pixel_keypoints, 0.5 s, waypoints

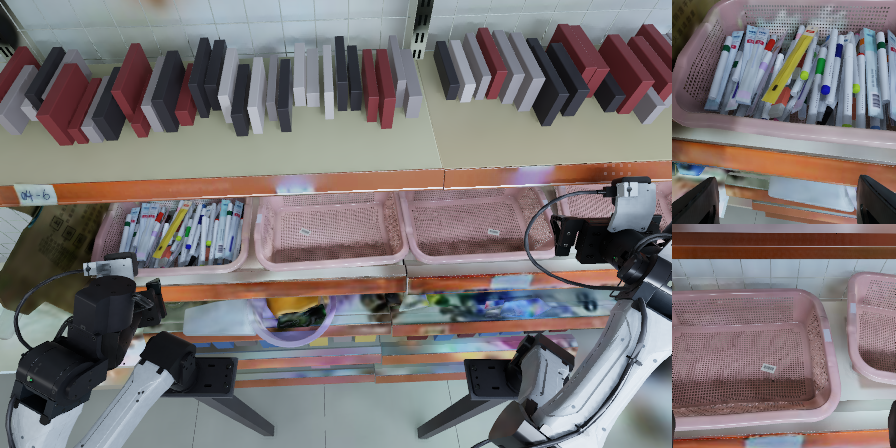R 423 -6 660, 2 -43 90, 100 -3 -3, 98. L -366 117 720, -21 -35 92, 98 -14 17, 65. Camera 867, -1 -55 -84

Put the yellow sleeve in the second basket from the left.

L298609570337563561295568563
